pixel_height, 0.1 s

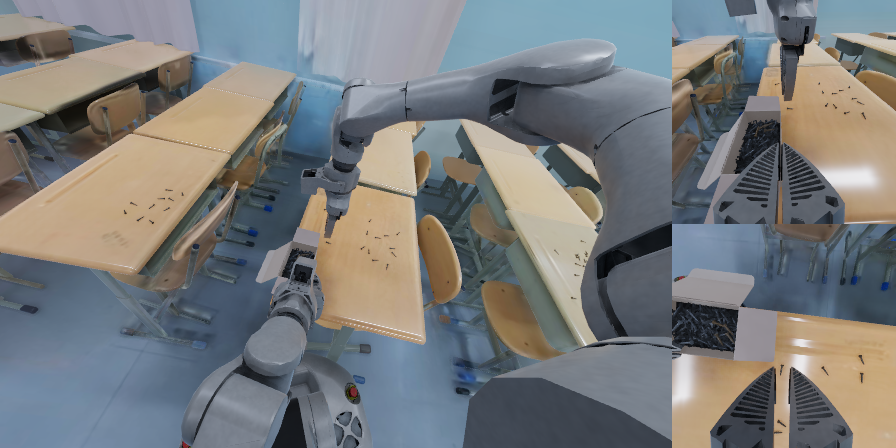R 69 559 501, -1 100 1, 5 -1 100, 20. L 23 558 344, 14 60 79, 98 0 -18, 2. Base. Head -18 48. Camera 613, 12 72 69, 99 -16 0

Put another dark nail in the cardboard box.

R329234044500501500502 L309274056500500500498 B500500500 E500499
